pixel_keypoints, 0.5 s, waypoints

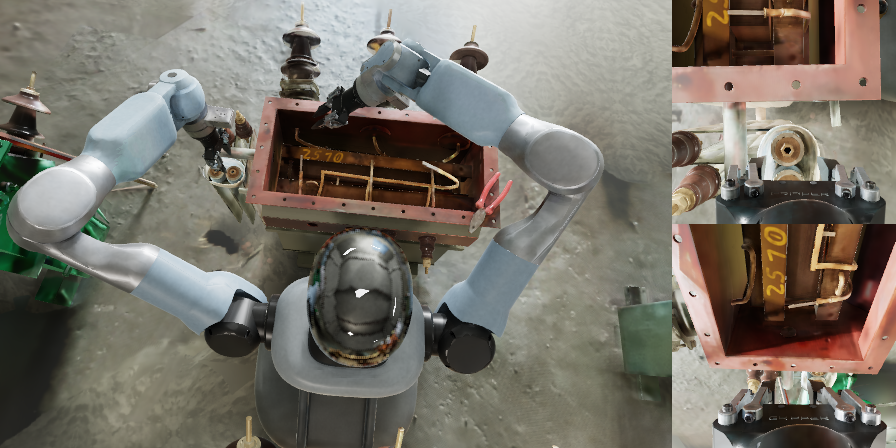R -52 -261 1018, -65 17 74, -9 95 -30, 32. L -301 -170 1109, 7 32 95, -13 94 -31, 55. Camera 1701, 2 -30 -95

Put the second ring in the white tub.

R511319500481332501478363499 L372364467386416472392382470
